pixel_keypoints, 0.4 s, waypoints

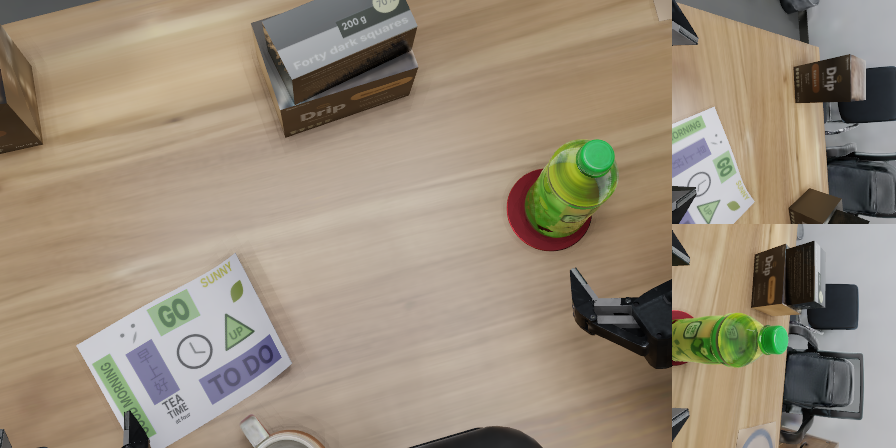R 259 15 994, -39 -69 61, 90 -42 10, 107. L -243 176 989, -12 -66 74, 99 -13 4, 107. Camera 1126, 0 -23 -97

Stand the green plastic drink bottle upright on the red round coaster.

R870705478740597481855511480
